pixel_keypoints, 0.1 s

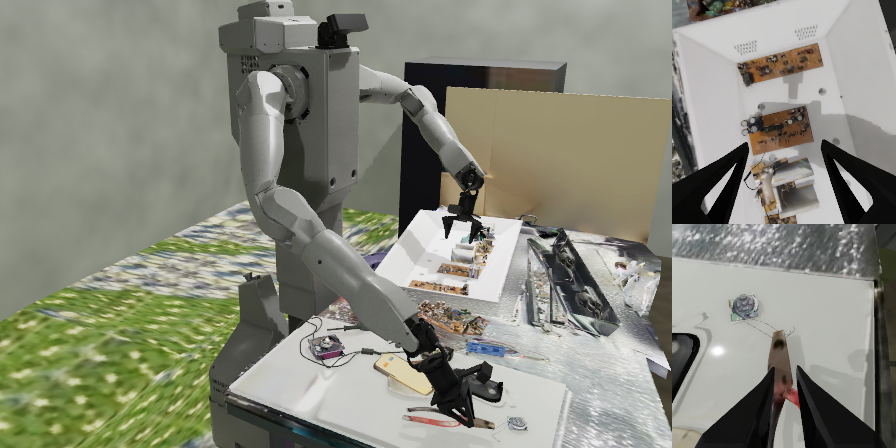R 289 424 1285, 54 84 9, -34 31 -89, 25. L 430 50 2071, -24 97 -3, -81 -18 55, 85. Base. Head 0 68. Camera 888, 0 -94 -34

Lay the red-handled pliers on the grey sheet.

R602728502631786500629802506 L625477492601521494632532490 B500500500
